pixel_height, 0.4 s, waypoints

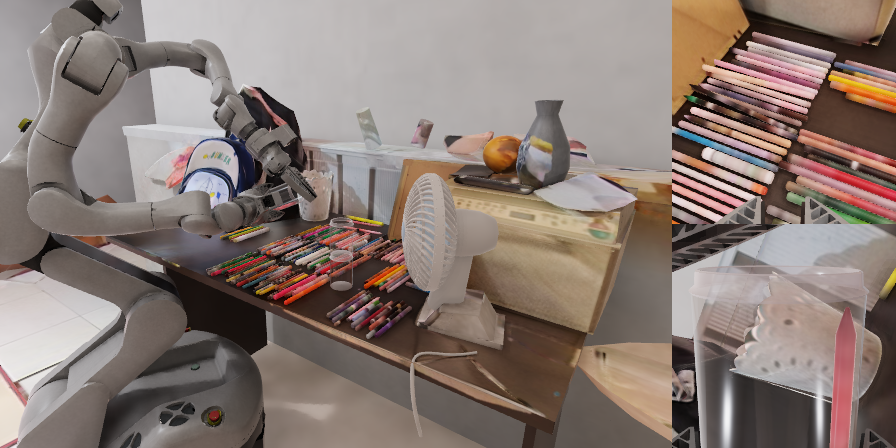R -190 331 1275, 28 10 96, 35 91 -20, 83. L -74 300 1204, 69 70 -18, -25 0 -97, 19. Camera 469, 0 31 95, 100 0 0

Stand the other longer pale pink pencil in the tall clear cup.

R275200138500500500495 L325186195499474501501
